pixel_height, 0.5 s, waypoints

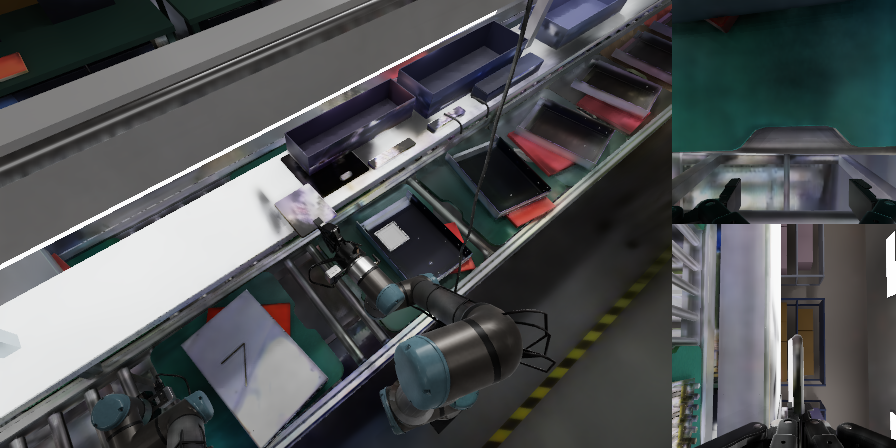R -51 889 541, -63 0 78, 0 -100 0, 4. L -515 1224 57, 0 100 0, 61 0 -79, 87. Camera 1269, 0 86 52, 100 0 0

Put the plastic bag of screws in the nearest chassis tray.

R357233388496566499496 L165418045500500500499
